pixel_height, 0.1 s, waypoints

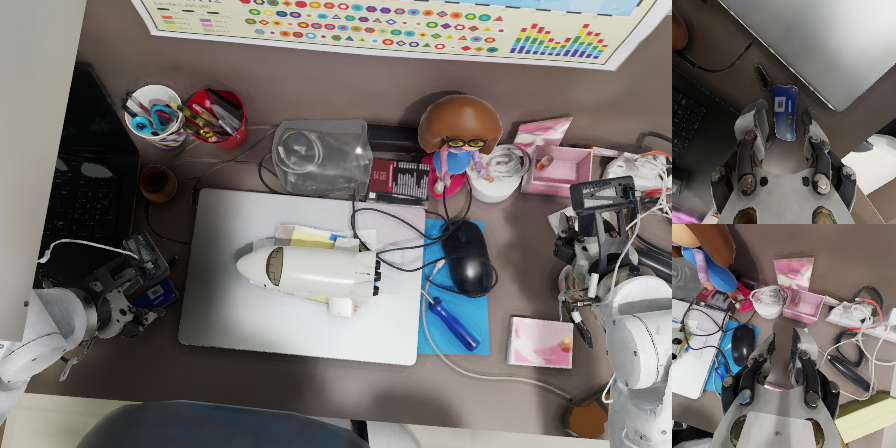R 324 867 218, -12 65 75, 99 0 15, 22. L -287 990 123, 36 90 27, 59 1 -81, 43. Camera 1029, 0 97 24, 100 0 0

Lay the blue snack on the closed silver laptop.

R572218162500500500501 L150298031500500500499
